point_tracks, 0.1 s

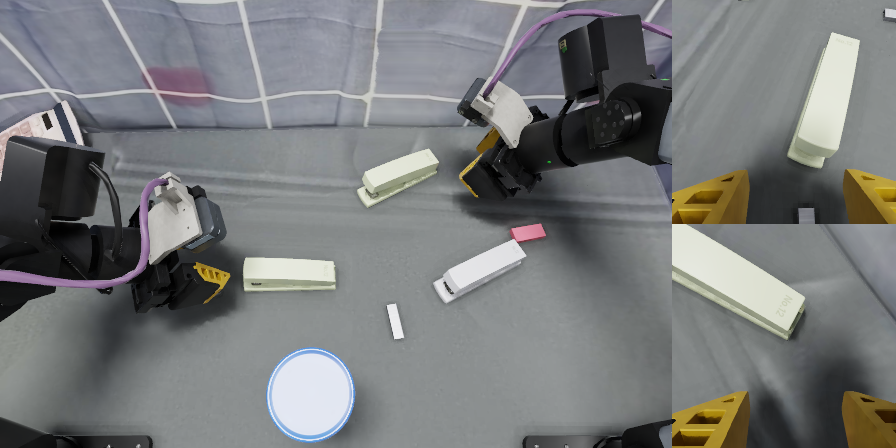R 187 -82 574, -47 5 88, 55 -76 33, 44. L -143 39 507, 68 8 73, 36 83 -42, 44. Camera 554, 0 -41 -91
0: (560.2, 142.6, 0.468)
1: (465.9, 179.5, 0.563)
2: (487.1, 145.3, 0.584)
10: (105.1, 254.6, 0.420)
11: (220.9, 281.9, 0.494)
12: (207.9, 234.3, 0.521)

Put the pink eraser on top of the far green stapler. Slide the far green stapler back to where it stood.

0: (610.1, 151.2, 0.453)
1: (509.7, 208.2, 0.537)
2: (511.7, 164.8, 0.563)
10: (161.6, 201.2, 0.402)
11: (273.7, 230.9, 0.479)
12: (253.1, 184.0, 0.504)
